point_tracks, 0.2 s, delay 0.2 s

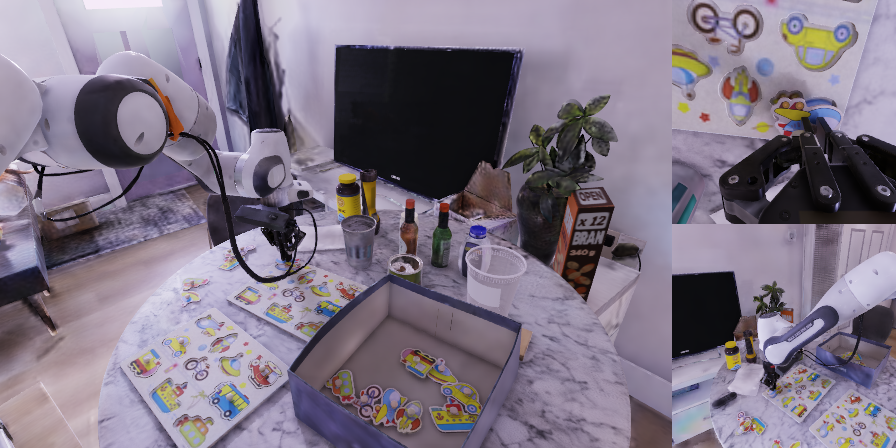R -135 87 1029, 6 87 48, -88 -18 44, 12. Camera 599, -6 -88 -48
0: (280.6, 217.1, 0.971)
1: (291.3, 257.3, 1.022)
2: (281.6, 254.8, 1.036)

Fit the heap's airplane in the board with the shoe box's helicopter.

0: (280.7, 221.9, 0.972)
1: (289.6, 261.3, 1.026)
2: (283.5, 259.7, 1.034)
